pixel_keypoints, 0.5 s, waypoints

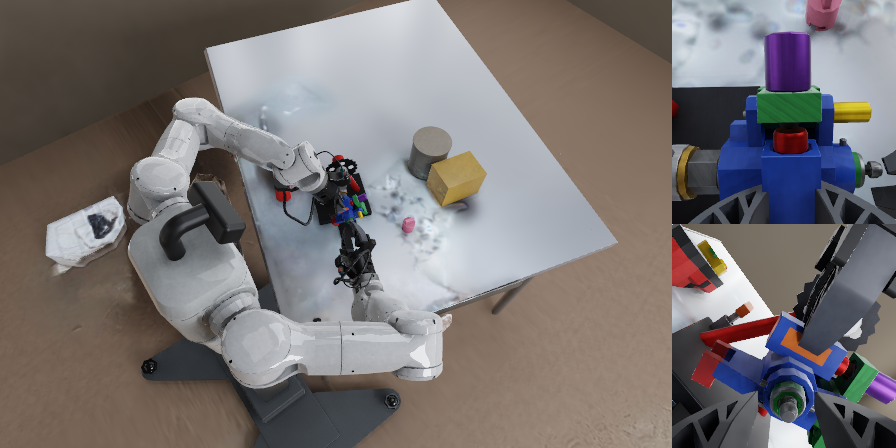R 46 17 1254, -23 -83 50, 54 -54 -65, 31. L 18 -52 1259, 44 35 83, 23 84 -49, 25. Camera 1199, 0 -51 -86

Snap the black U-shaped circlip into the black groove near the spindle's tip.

R531584478513538485524520481 L487447500507478505505469495
